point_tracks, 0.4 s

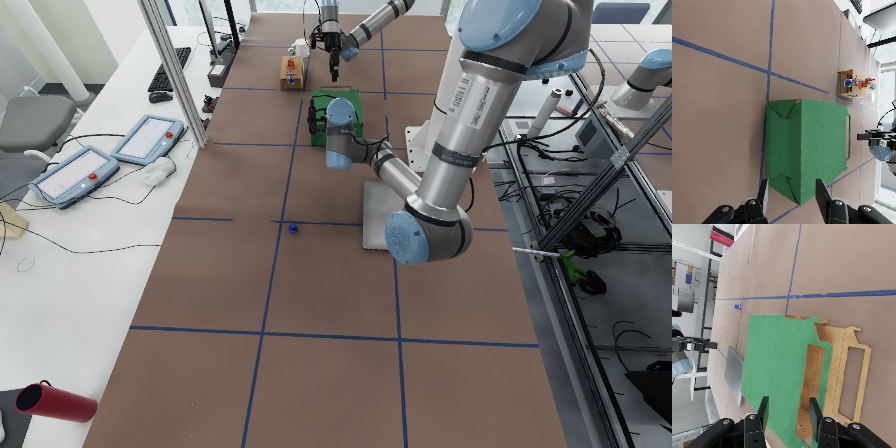R -4 -631 1491, 6 100 5, -12 -5 99, 48. L 6 -356 1265, -2 -15 99, -2 -99 -15, 55. Camera 1013, -1 -58 -82
0: (333.4, 48.5, 1.485)
1: (336.0, 74.1, 1.458)
2: (334.2, 80.0, 1.525)
10: (338.5, 121.8, 1.146)
11: (337.5, 115.8, 1.259)
12: (338.0, 137.0, 1.270)

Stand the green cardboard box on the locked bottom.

0: (333.9, 50.2, 1.504)
1: (335.0, 74.9, 1.472)
2: (334.5, 81.3, 1.542)
10: (338.5, 121.8, 1.146)
11: (337.5, 115.9, 1.259)
12: (338.0, 137.0, 1.270)
